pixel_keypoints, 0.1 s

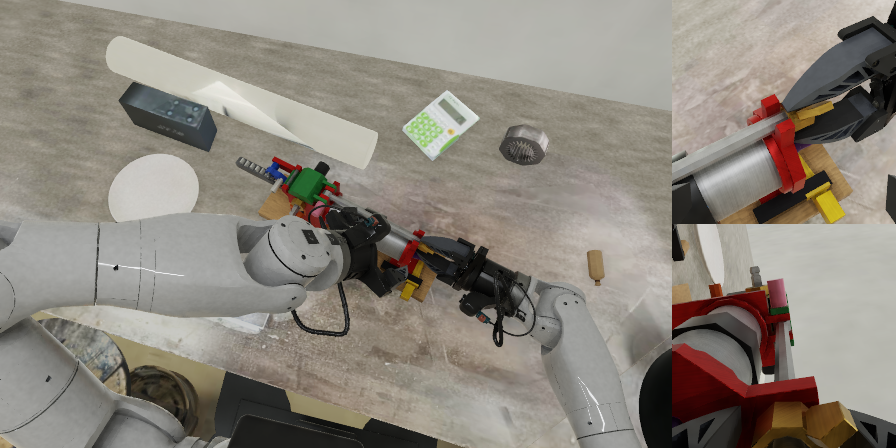R 171 39 864, -87 -46 19, 8 -51 -86, 40. L 82 40 763, 57 -3 82, 53 78 -34, 89. Camera 965, 0 -39 -92

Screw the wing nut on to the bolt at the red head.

R655581498590547501599522495 L510546500570579499530496501
